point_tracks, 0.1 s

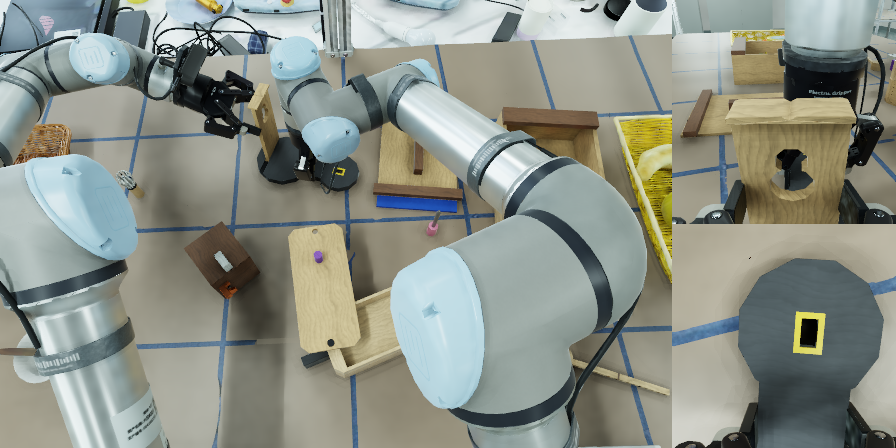R -49 -125 937, 4 41 91, -22 89 -39, 58. L -149 -214 875, 92 32 22, -22 89 -39, 65. Camera 817, -4 -41 -91
0: (307.6, 132.6, 0.828)
1: (317.6, 151.2, 0.953)
2: (309.0, 181.6, 0.922)
10: (203.7, 95.0, 0.849)
11: (256.1, 135.0, 0.859)
12: (268.2, 101.8, 0.892)

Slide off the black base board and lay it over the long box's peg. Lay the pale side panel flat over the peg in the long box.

0: (308.2, 132.0, 0.830)
1: (315.7, 158.7, 0.946)
2: (311.8, 172.6, 0.932)
10: (203.5, 95.9, 0.850)
11: (258.9, 127.5, 0.867)
12: (265.1, 110.4, 0.884)
